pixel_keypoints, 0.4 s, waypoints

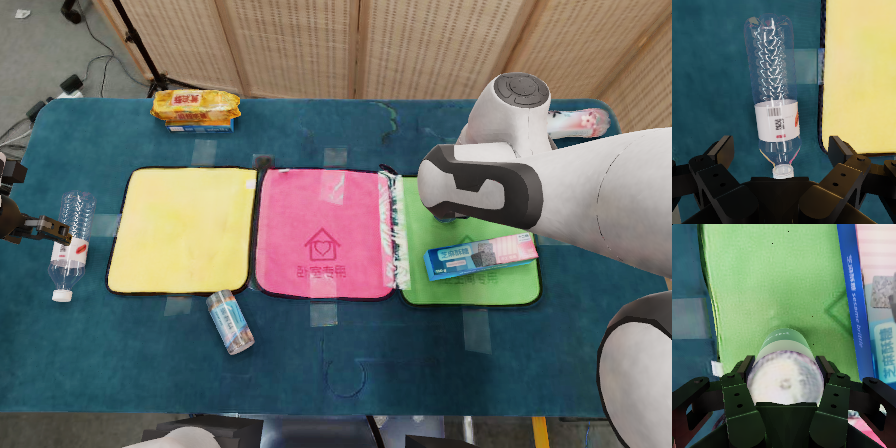R 235 -52 849, 0 36 93, -7 93 -36, 53. L -529 27 771, 1 32 95, 100 3 -2, 85. Camera 849, 0 -36 -93

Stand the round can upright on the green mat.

R636418503617426509618498496 L178505568250536558196532558
